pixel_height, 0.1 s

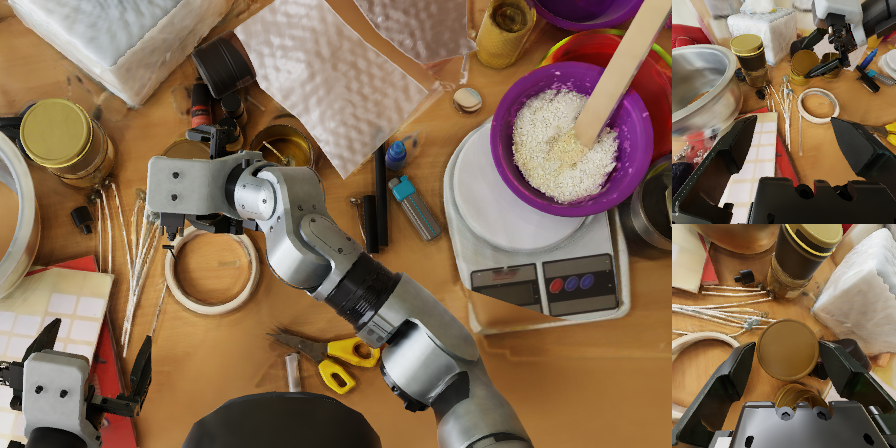R -147 888 242, -62 71 33, 11 -34 93, 69. L -219 844 70, 17 48 86, 98 1 -20, 81. Camera 954, 0 98 21, 100 0 0

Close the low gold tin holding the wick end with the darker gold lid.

R194169051499500500459 L101339110500500500501
